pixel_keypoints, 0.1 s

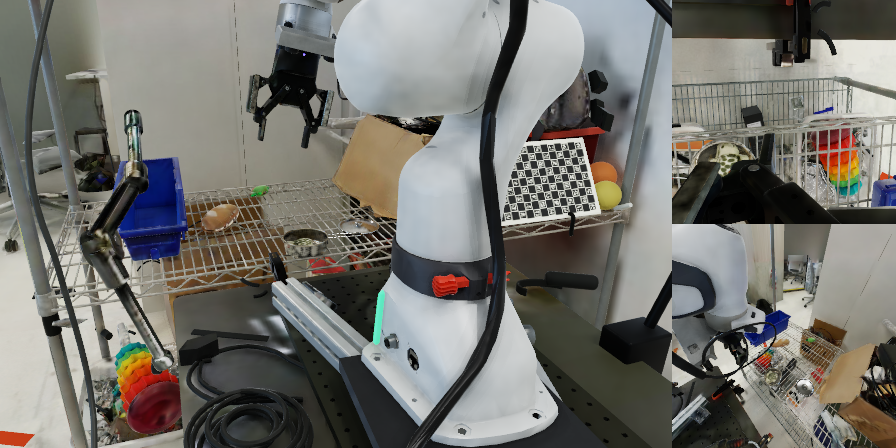R -91 -140 899, -19 96 19, -92 -11 -38, 75. Camera 467, -1 -93 -37

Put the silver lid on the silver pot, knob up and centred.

R471294553483399552437389556
